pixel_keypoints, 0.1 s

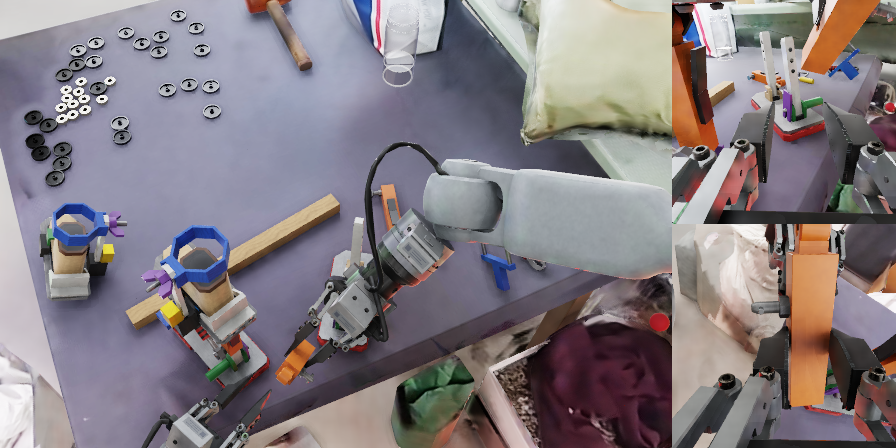R -49 174 905, -69 69 22, -70 -71 3, 25. L -107 220 932, 63 -61 48, 78 55 -31, 34. Camera 1030, 0 -55 -84

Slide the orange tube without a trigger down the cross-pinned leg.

R529613503469713498455689498 L352850480433767478407729476
